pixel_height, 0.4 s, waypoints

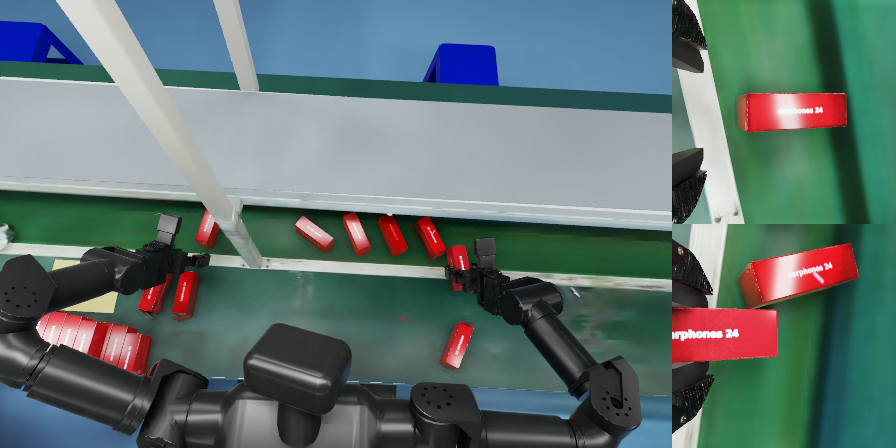R 384 1218 319, -5 87 49, 100 1 9, 40. L -404 1195 355, 11 90 42, 97 0 -26, 64. Camera 1277, 1 94 35, 100 -1 0

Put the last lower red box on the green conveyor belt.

R468241054501467500486 L192253082500500499501
